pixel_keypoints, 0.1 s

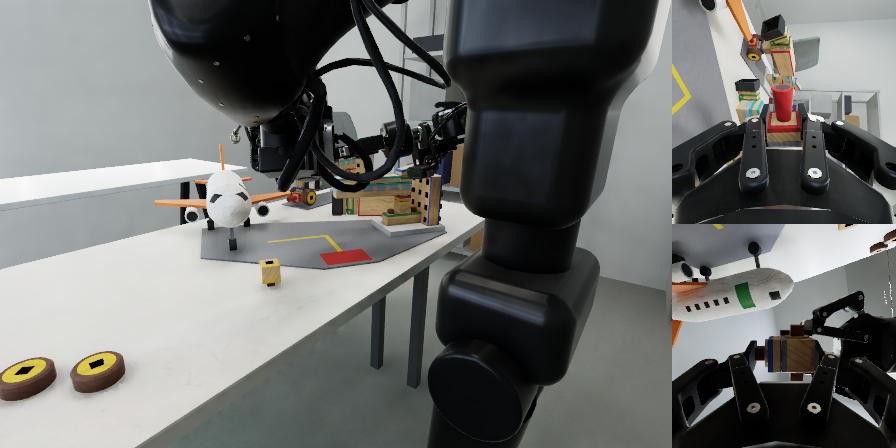R -12 -136 745, -96 25 -10, 14 12 -98, 59. L -42 -137 734, -1 -11 99, 2 -99 -11, 32. Camera 296, 0 -96 -29

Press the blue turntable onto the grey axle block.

R551378500493399474496397528 L476388500479388502478404498
